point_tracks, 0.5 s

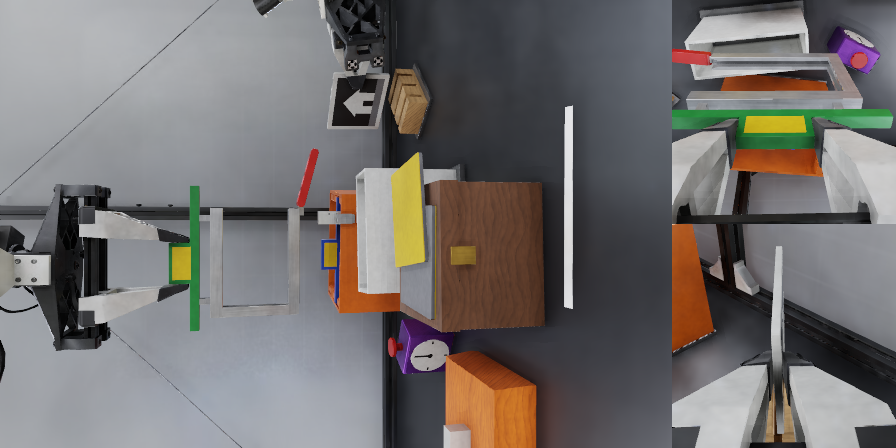R 32 -194 605, 5 63 77, -14 -76 63, 4. L -155 38 444, 98 0 20, 0 100 1, 40. Camera 227, -98 0 -17
0: (358.8, -16.4, 0.512)
1: (361.7, 82.8, 0.597)
2: (358.7, 72.7, 0.612)
10: (40.0, 265.3, 0.421)
11: (176.6, 293.9, 0.445)
12: (176.6, 232.5, 0.444)

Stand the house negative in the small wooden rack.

0: (365.1, -19.6, 0.510)
1: (369.1, 79.8, 0.595)
2: (366.3, 71.5, 0.608)
10: (39.9, 265.3, 0.421)
11: (176.5, 273.4, 0.445)
12: (176.5, 252.9, 0.445)
